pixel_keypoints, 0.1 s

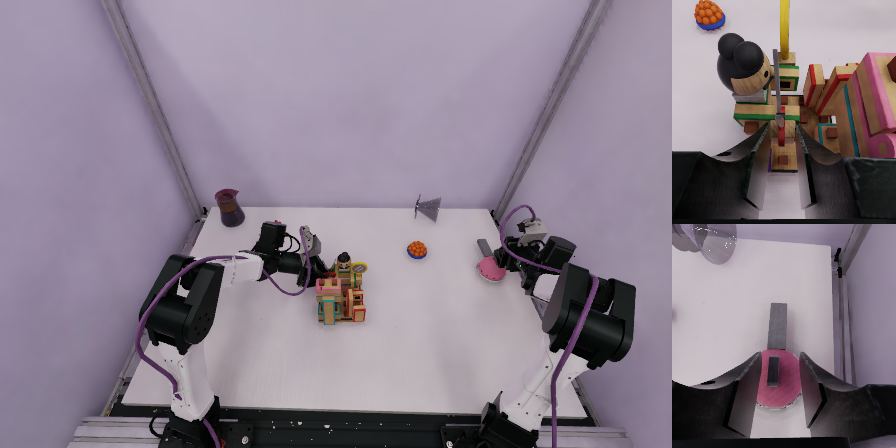R 511 82 928, -5 -46 89, 100 -6 3, 38. L -19 149 856, 97 17 16, 0 69 -72, 24. Camera 825, -1 -70 -71

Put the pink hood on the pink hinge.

R685582512655548513670547512 L450572502492584516492577496
